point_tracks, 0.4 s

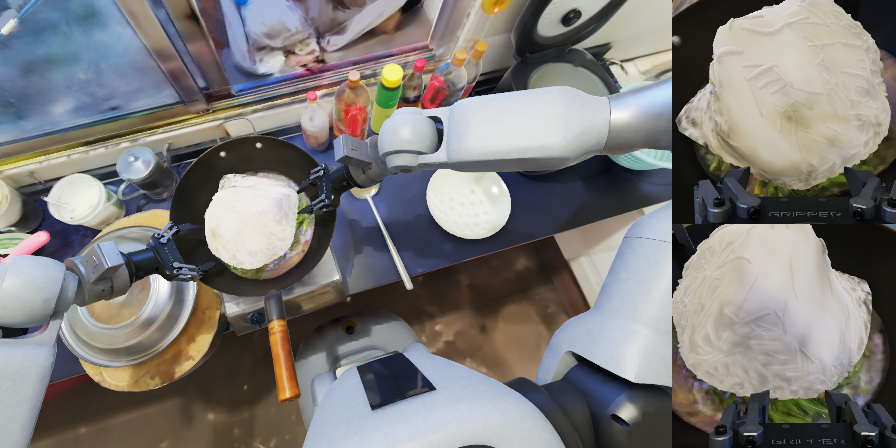R -82 -49 711, -68 28 68, -9 -95 29, 47. L -270 42 677, 49 -19 85, 51 86 -10, 80. Camera 886, 0 -29 -96
0: (335.9, 182.7, 0.630)
1: (300.5, 216.2, 0.701)
2: (298.7, 188.6, 0.721)
10: (154.8, 259.8, 0.575)
11: (220.7, 264.0, 0.672)
12: (198.7, 223.5, 0.682)

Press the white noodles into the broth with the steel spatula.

0: (365.7, 155.1, 0.565)
1: (322.0, 188.7, 0.641)
2: (321.3, 166.2, 0.655)
10: (95.1, 268.1, 0.502)
11: (180.4, 269.6, 0.595)
12: (155.7, 225.1, 0.607)
